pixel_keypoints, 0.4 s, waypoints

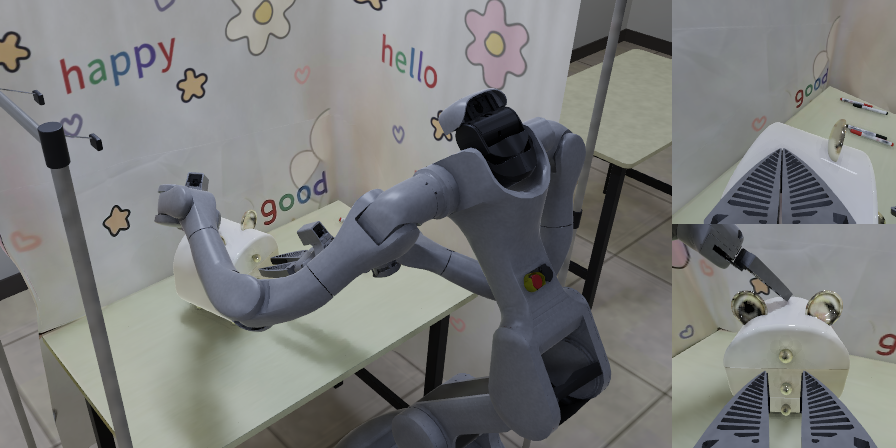R -162 105 1882, -78 12 62, 50 -49 72, 42. L -311 -1 1916, 9 12 99, 99 7 -9, 0. Camera 1332, 0 -83 -56

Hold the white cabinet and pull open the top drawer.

R472555498428570498444548500 L365490500382500500374499500
